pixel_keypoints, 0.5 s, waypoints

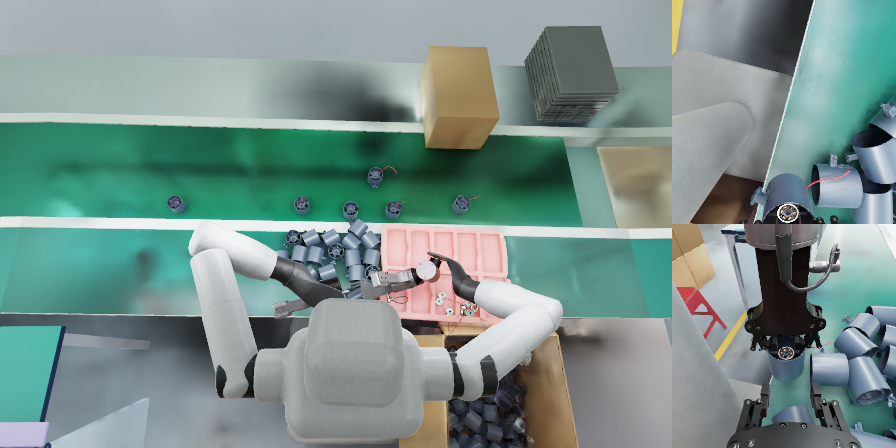R 52 235 1244, -89 36 29, -24 -90 37, 44. L -21 261 1248, 0 34 94, -27 -91 33, 22. Camera 1347, -1 -32 -95

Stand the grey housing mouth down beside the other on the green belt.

R561582502526616481522576503 L483601463492610460494619463
